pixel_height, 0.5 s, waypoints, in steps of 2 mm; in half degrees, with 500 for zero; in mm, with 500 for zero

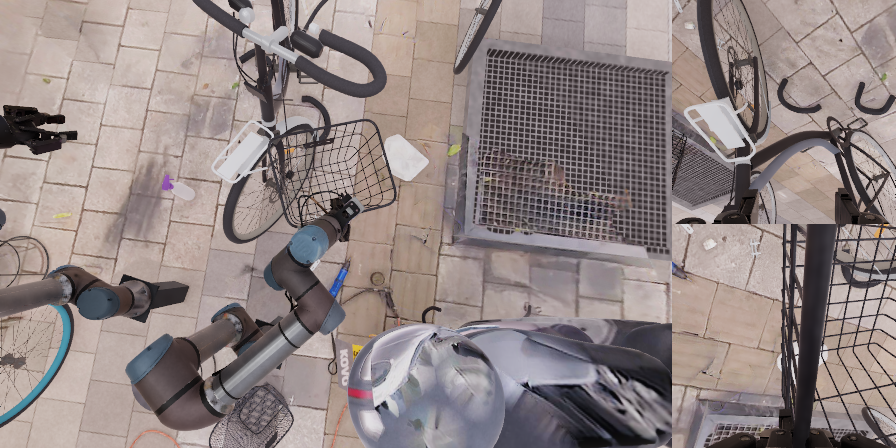R 31 973 157, 32 87 37, -21 -31 93, 5. L -674 773 346, 53 74 41, -67 7 74, 55. Camera 1812, 0 99 13, 100 0 0

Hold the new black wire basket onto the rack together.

R295219478511450482495 L067127520500500500501
